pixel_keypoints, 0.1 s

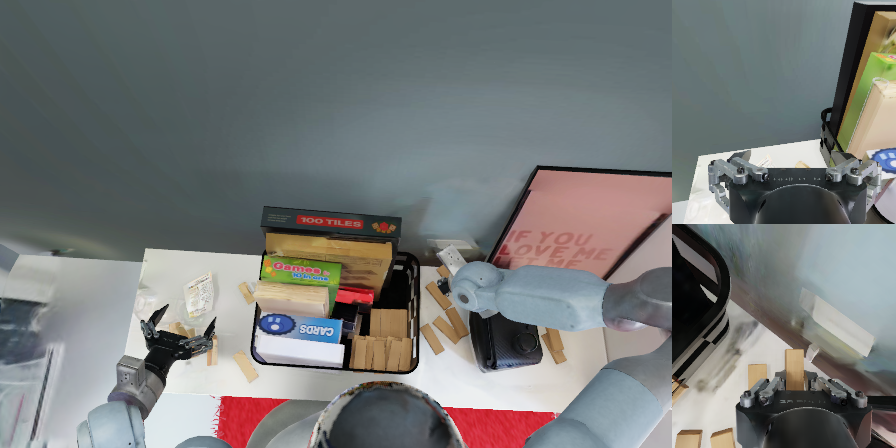R 283 133 1309, 3 4 100, 82 -57 0, 24. L -297 178 1075, 22 -53 82, 97 23 -10, 104. Camera 1284, 0 -37 -93

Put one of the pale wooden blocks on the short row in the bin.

R623579481608581483619570483
